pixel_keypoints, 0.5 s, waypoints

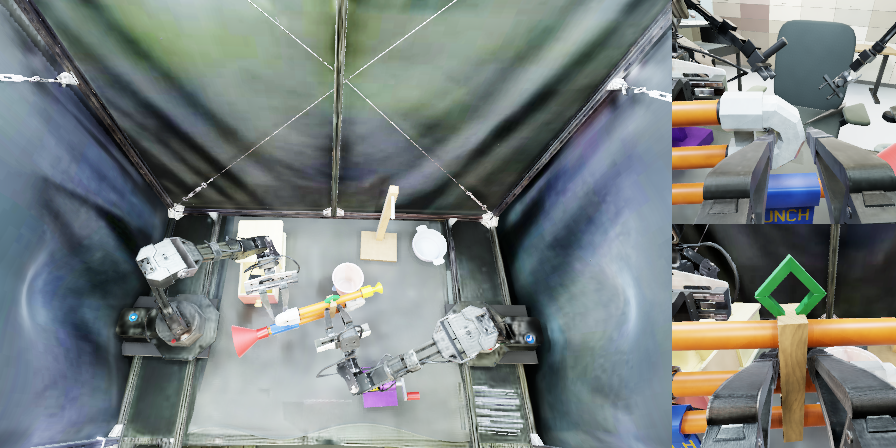R -12 231 1021, -31 -84 44, 95 -25 20, 17. L -157 253 995, 26 84 -47, -96 18 -23, 25. Camera 1225, 3 -45 -89

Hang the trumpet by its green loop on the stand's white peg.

R491694488476632490482628487 L436578500439638503447636497
